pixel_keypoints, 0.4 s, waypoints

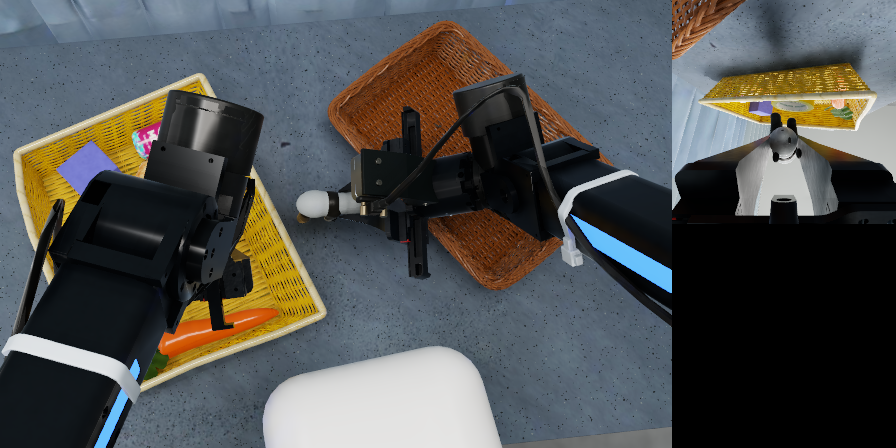R 16 -22 714, -83 13 55, 2 98 -20, 26. L -108 -4 612, -7 -6 100, 13 99 6, 49. Camera 821, 0 -33 -95

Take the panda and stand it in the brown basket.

R674422508579385520571408528 L365504500388552500377432500
